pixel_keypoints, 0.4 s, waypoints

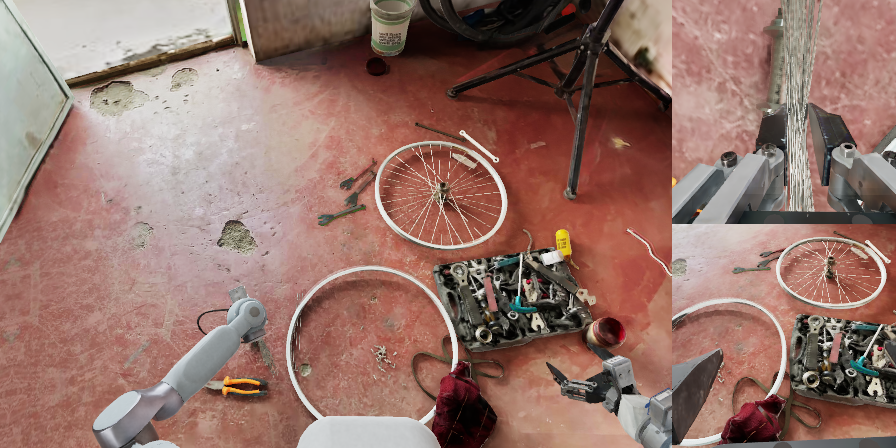R 480 269 997, -30 -38 87, 93 -33 18, 101. L -253 310 1468, -11 27 96, 90 -39 21, 14. Camera 1524, 0 -49 -87

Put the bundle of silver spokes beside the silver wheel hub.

L382635531389637527384641529
